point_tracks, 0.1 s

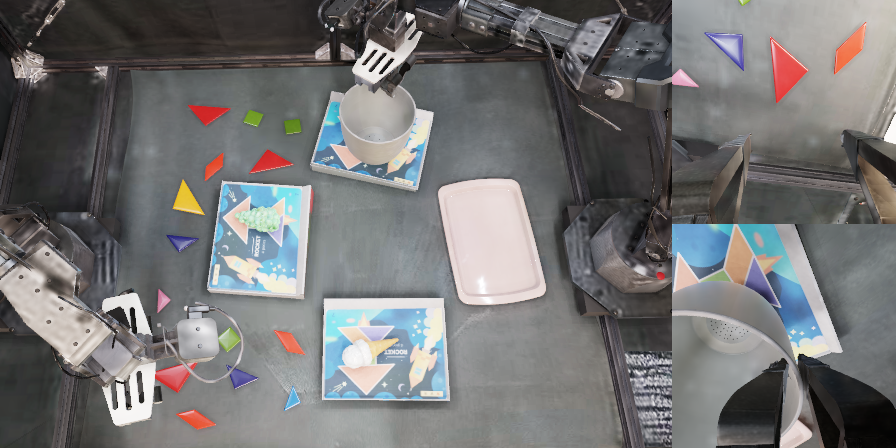R 92 -228 942, 3 40 92, 60 -74 30, 4. L -257 196 764, -2 36 93, 23 91 -35, 62. Camera 918, 0 -37 -93
0: (395.3, 37.6, 0.832)
1: (386.8, 92.5, 0.939)
2: (394.8, 83.1, 0.946)
10: (115.9, 355.4, 0.652)
11: (149.8, 399.2, 0.750)
12: (142.7, 339.0, 0.778)

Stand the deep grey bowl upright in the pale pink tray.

0: (415.4, 45.3, 0.802)
1: (402.9, 99.5, 0.910)
2: (409.8, 91.1, 0.916)
10: (116.0, 355.5, 0.652)
11: (149.8, 399.2, 0.750)
12: (142.7, 339.0, 0.778)
